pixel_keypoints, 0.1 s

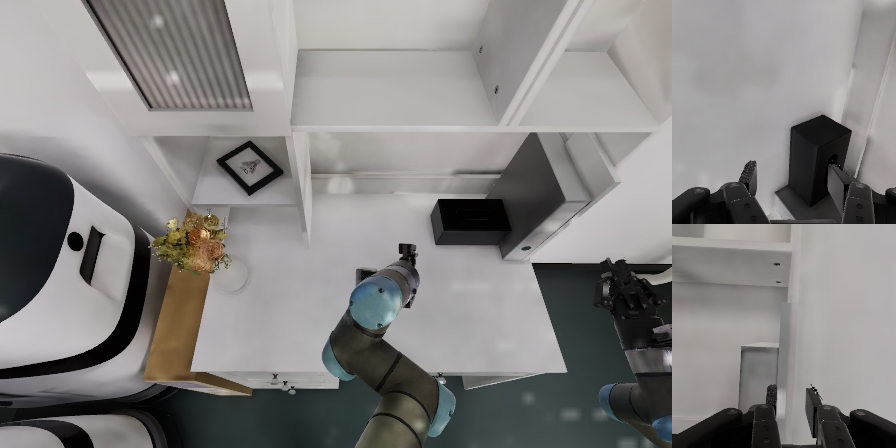R 610 92 710, 0 -90 44, 100 -2 -2, 26. L 186 106 780, 42 -7 91, 0 -100 -8, 60. Camera 951, 0 -51 -86

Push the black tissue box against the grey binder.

done
